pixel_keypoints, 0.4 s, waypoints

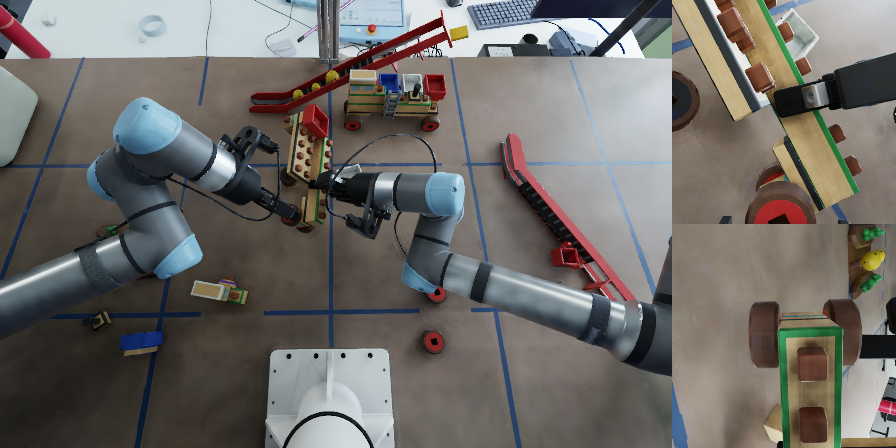R -44 -88 672, -80 -12 59, -53 -32 -79, 32. L -114 -30 628, 49 33 81, 71 39 -59, 72. Camera 699, 1 -32 -95

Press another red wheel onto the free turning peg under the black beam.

R524449500484448481479443519 L405440485457487490435466485
